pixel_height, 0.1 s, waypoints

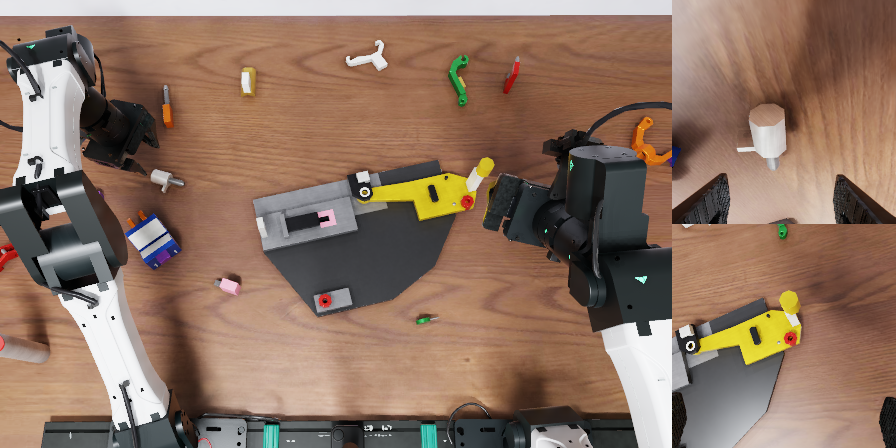R 245 661 259, -6 78 62, 97 20 -16, 94. L -312 840 402, 26 97 -5, 33 -4 94, 51. Camera 908, 0 95 32, 100 0 0

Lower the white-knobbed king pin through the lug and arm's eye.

R528199247500501500501 L142162063497498500499
